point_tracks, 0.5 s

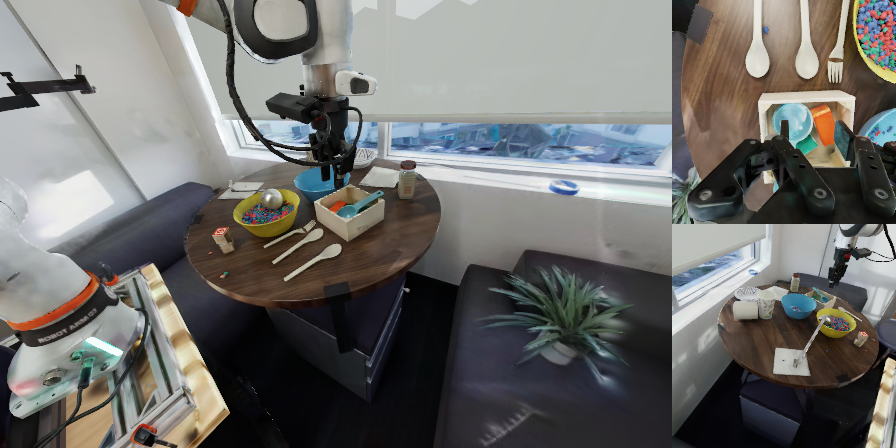R -9 -100 514, 3 81 59, -58 -46 67, 48. Camera 373, -10 -79 -60
0: (329.7, 124.0, 0.443)
1: (341.1, 185.4, 0.491)
2: (324.1, 175.4, 0.537)

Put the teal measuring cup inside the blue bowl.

0: (359.6, 122.1, 0.466)
1: (368.8, 180.9, 0.513)
2: (353.6, 170.9, 0.563)
